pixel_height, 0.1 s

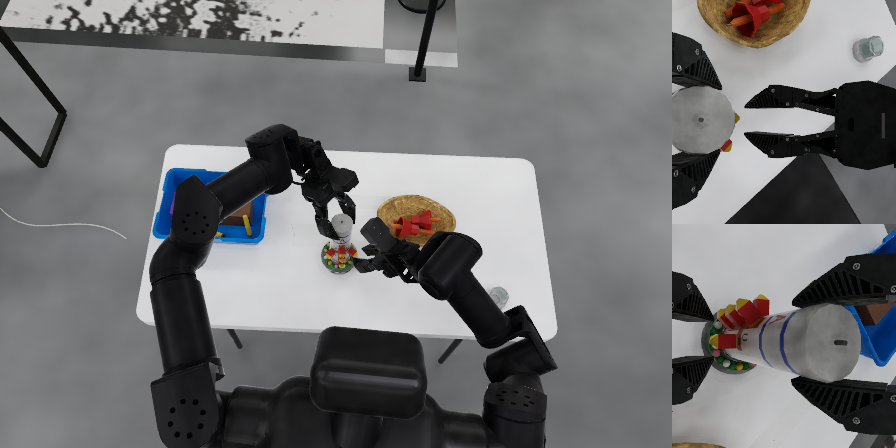R 86 1143 462, -43 83 35, 63 0 78, 33. L 31 1070 511, 37 88 -31, -64 -1 -77, 56. Camera 1298, 1 90 44, 100 -1 0

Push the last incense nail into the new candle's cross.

R364257154500500500502 L343229228500501499487
